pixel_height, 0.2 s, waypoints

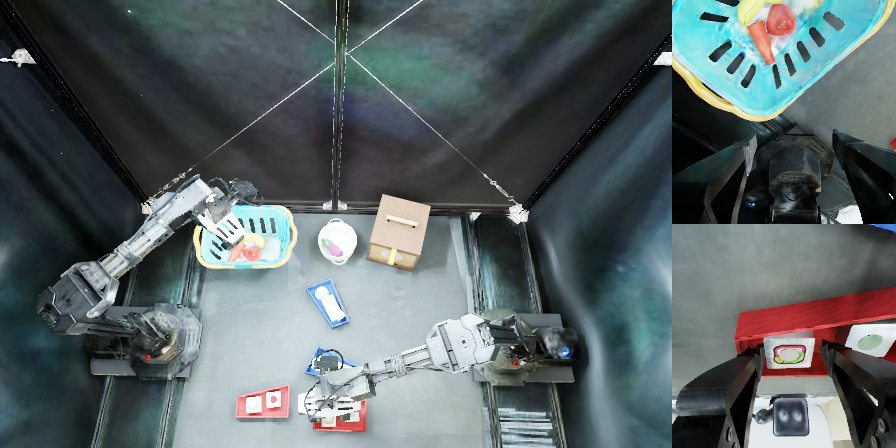R 5 1226 35, 1 97 -23, 100 -1 3, 44. L -271 998 436, -2 100 -2, 74 0 -67, 62. Camera 1252, 1 90 43, 100 -2 0

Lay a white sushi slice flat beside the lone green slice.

R330417039500500500499 L221239254500500500499
